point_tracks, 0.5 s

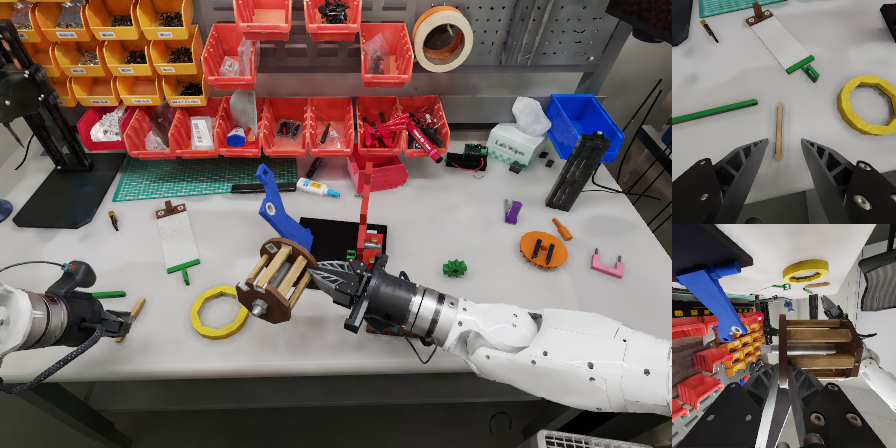R -31 69 631, -92 -33 22, -39 62 -68, 9. L -373 165 681, 9 22 97, 98 15 -13, 38. Camera 672, 0 -67 -74
0: (388.5, 295.5, 0.604)
1: (320.3, 261.5, 0.641)
2: (312.6, 274.1, 0.621)
10: (64.1, 322.0, 0.564)
11: (132.6, 323.8, 0.677)
12: (101.8, 317.9, 0.684)

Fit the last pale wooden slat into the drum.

0: (388.6, 295.5, 0.604)
1: (319.2, 263.4, 0.638)
2: (313.9, 272.2, 0.624)
10: (84.3, 320.6, 0.602)
11: (146.3, 322.3, 0.715)
12: (116.6, 316.7, 0.722)
